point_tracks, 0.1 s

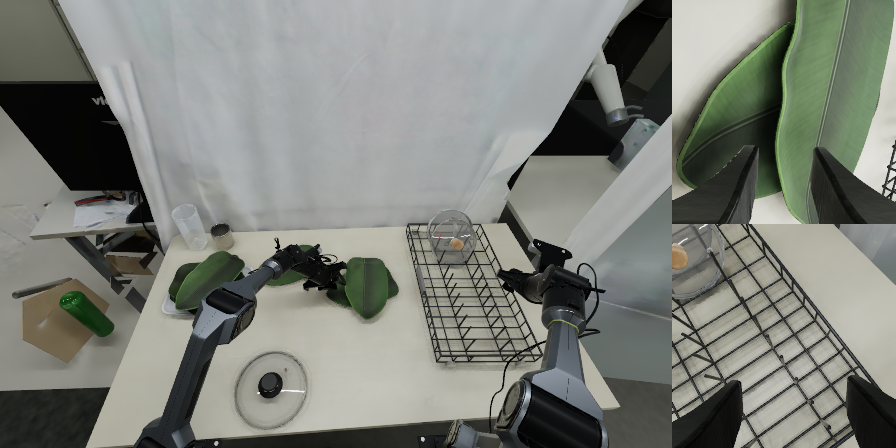R 466 160 754, 26 23 94, 86 39 -34, 62. L 7 193 999, 63 44 64, 77 -50 -40, 31. Camera 913, 3 -70 -72
0: (543.8, 287.7, 0.641)
1: (508.3, 281.8, 0.768)
2: (543.7, 297.1, 0.740)
10: (313.4, 270.7, 0.922)
11: (344.3, 279.9, 0.989)
12: (332.2, 286.6, 1.010)

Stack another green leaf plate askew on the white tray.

0: (543.7, 287.7, 0.641)
1: (508.1, 281.8, 0.768)
2: (543.8, 297.2, 0.740)
10: (311.9, 277.0, 0.899)
11: (343.7, 283.2, 0.969)
12: (333.4, 291.1, 0.985)
